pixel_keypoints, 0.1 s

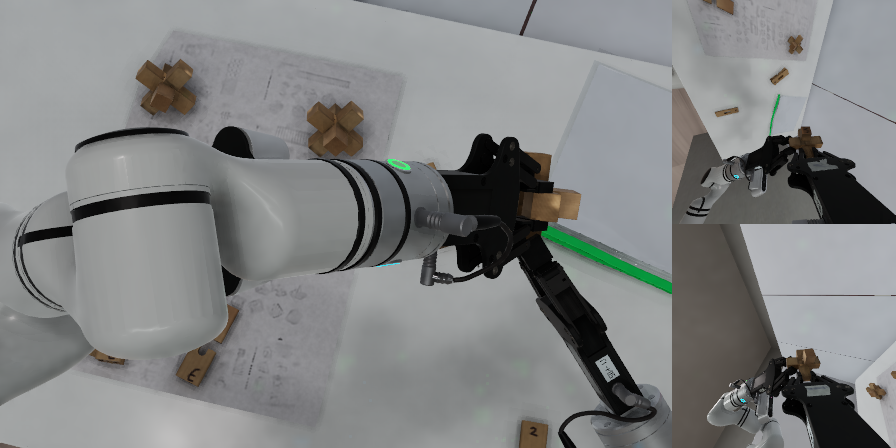R 142 20 639, -54 -83 -14, -3 -14 99, 19. L 135 -13 607, 66 -3 75, 11 -98 -14, 19. Camera 949, 0 -29 -96

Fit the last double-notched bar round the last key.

R775736502698542518691535489 L591474502692448504688491500
